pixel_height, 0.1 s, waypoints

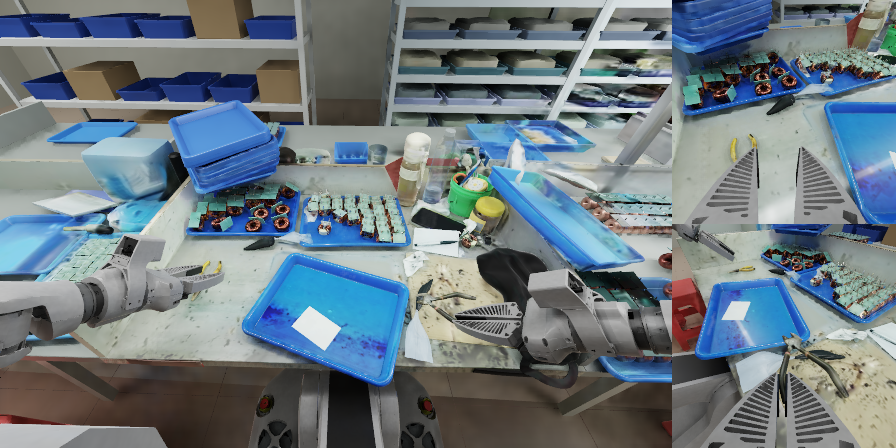R 251 500 280, -61 67 42, 56 0 83, 9. L -295 496 397, 27 65 72, 94 -1 -34, 53. Base. Camera 580, 0 66 75, 100 0 0

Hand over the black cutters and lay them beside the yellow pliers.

R450317084500493500491 L218272091500513501501 B500500500
